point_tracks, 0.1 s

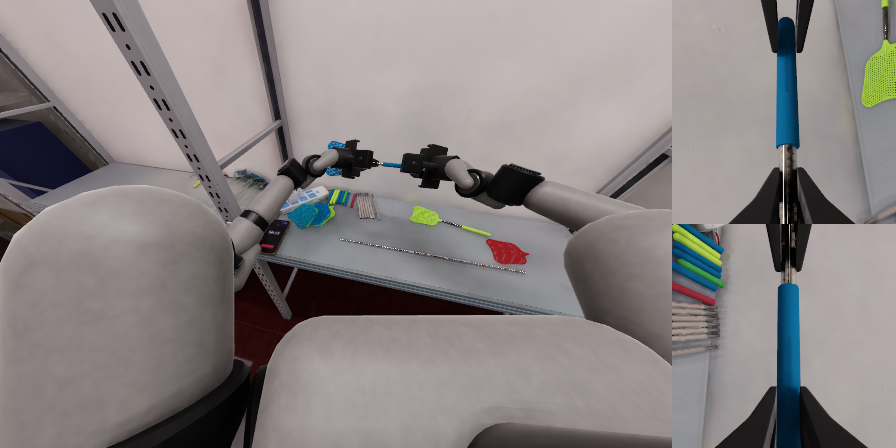R 203 -165 540, -48 -29 83, 11 -96 -27, 11. L 117 -183 568, 92 0 38, -11 95 28, 8. Base. Camera 530, -1 -70 -72
0: (447.3, 168.4, 0.441)
1: (405.6, 172.1, 0.544)
2: (407.9, 160.9, 0.536)
10: (338.3, 158.1, 0.522)
11: (373.9, 168.3, 0.572)
12: (375.5, 158.5, 0.564)
base: (0.000, 0.000, 0.000)

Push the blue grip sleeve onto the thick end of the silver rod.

0: (446.8, 167.7, 0.440)
1: (405.3, 169.5, 0.541)
2: (406.7, 162.2, 0.536)
10: (339.5, 157.9, 0.523)
11: (375.5, 166.9, 0.570)
12: (376.7, 159.9, 0.565)
base: (0.000, 0.000, 0.001)
